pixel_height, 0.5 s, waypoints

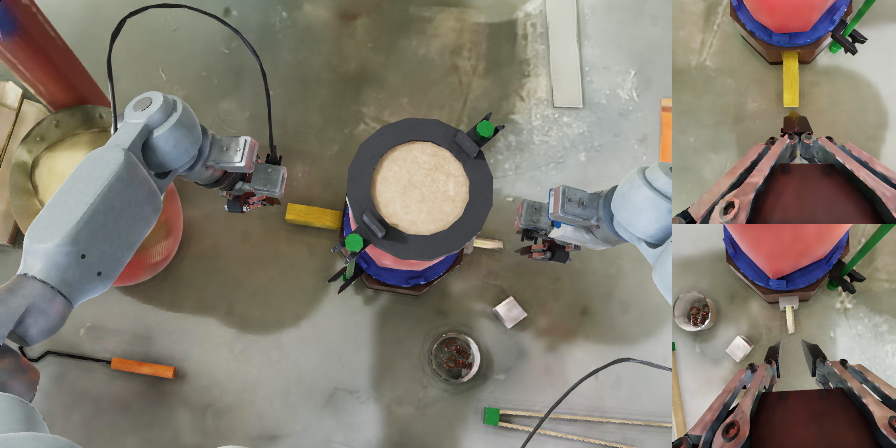R 288 1174 251, -32 95 5, 16 0 99, 30. L -94 1172 313, 42 90 -6, -16 0 -99, 0. Camera 1247, 0 97 23, 100 0 0

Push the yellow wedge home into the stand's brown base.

R516244054500500498499 L276208053499500502500
